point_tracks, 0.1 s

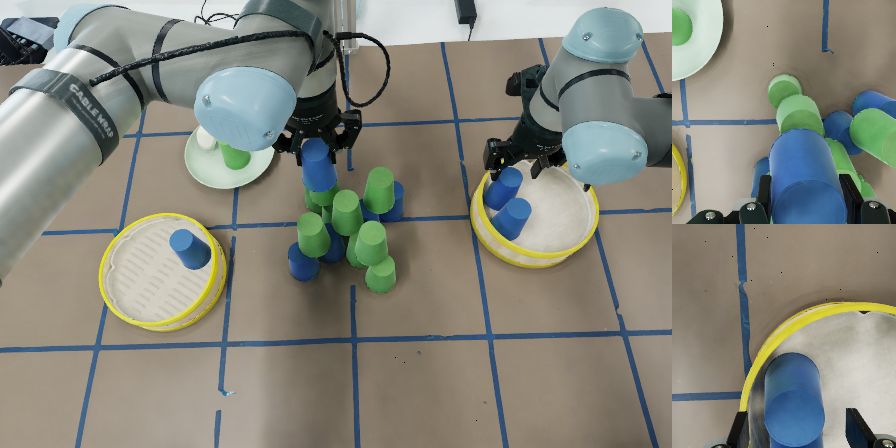R 320 -90 779, 5 40 92, 100 -4 -4, 67. L -30 -104 669, 5 40 91, 100 -4 -3, 48. Camera 813, -5 -40 -91
0: (539.3, 134.7, 0.669)
1: (489.5, 174.8, 0.781)
2: (538.8, 172.8, 0.777)
10: (308.4, 105.9, 0.559)
11: (338.5, 155.6, 0.667)
12: (294.4, 157.7, 0.670)

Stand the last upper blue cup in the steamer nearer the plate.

0: (531.1, 105.1, 0.599)
1: (477.5, 153.6, 0.711)
2: (531.9, 151.7, 0.707)
10: (243.2, 129.7, 0.550)
11: (271.6, 176.8, 0.659)
12: (252.8, 177.6, 0.660)
